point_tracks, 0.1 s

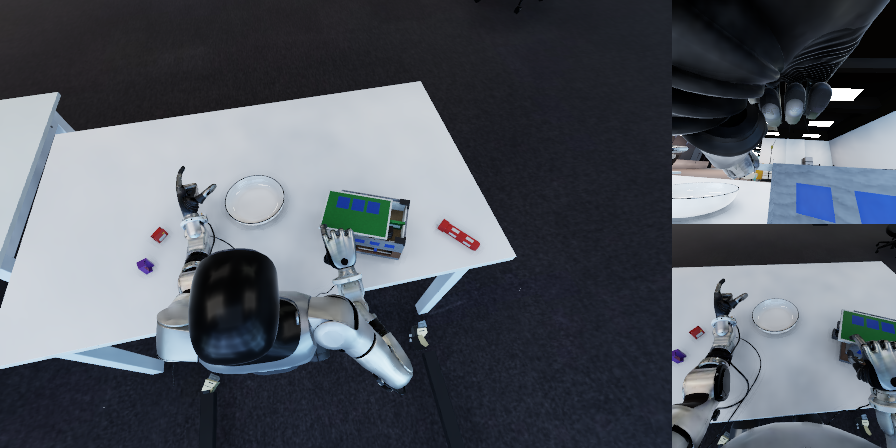R -24 24 813, -28 -42 86, 14 87 47, 29, tips -12 -76 134, -12 -118 132, 0 -81 80, 14 -82 76, 29 -85 72. L -384 -128 899, 54 -82 20, -84 -51 20, 88, tips -18 37 135, -21 148 127, 0 80 79, 14 84 74, 31 84 74. Camera 831, 0 -50 -87
0: (340.6, 257.3, 0.709)
1: (325.4, 225.2, 0.802)
2: (328.3, 241.5, 0.824)
3: (-0.012, -0.076, 0.134)
4: (-0.012, -0.118, 0.132)
5: (0.000, -0.081, 0.080)
6: (0.014, -0.082, 0.076)
7: (0.029, -0.085, 0.072)
10: (173.7, 213.3, 0.875)
11: (186.6, 170.0, 0.910)
12: (215.3, 188.2, 0.888)
13: (-0.018, 0.037, 0.135)
14: (-0.021, 0.148, 0.127)
15: (0.000, 0.080, 0.079)
16: (0.014, 0.084, 0.074)
17: (0.031, 0.084, 0.074)

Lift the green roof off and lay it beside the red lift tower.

0: (340.5, 264.5, 0.728)
1: (325.4, 230.0, 0.816)
2: (328.8, 246.6, 0.843)
10: (173.6, 213.3, 0.875)
11: (186.5, 170.0, 0.909)
12: (215.3, 188.1, 0.888)
